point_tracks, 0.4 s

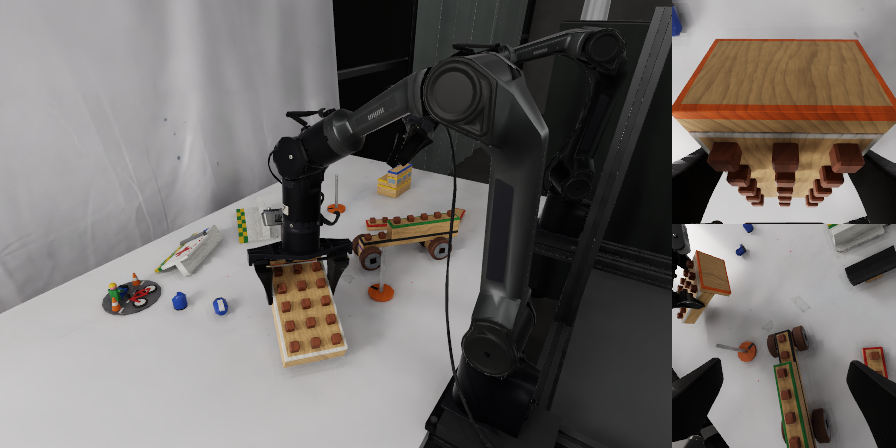R 130 -137 860, -58 81 5, -5 -9 99, 99. L -58 107 664, -4 92 39, 95 -9 31, 95. Camera 497, 0 -88 -47
0: (431.3, 111.9, 0.854)
1: (403.8, 156.9, 0.800)
2: (392.6, 160.8, 0.919)
10: (301.3, 221.5, 0.617)
11: (334.0, 284.6, 0.682)
12: (265.2, 294.4, 0.646)

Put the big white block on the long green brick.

0: (411.4, 108.3, 0.865)
1: (372.2, 152.9, 0.838)
2: (383.2, 157.2, 0.952)
10: (299.6, 211.4, 0.611)
11: (313.6, 264.9, 0.698)
12: (275.0, 279.1, 0.658)
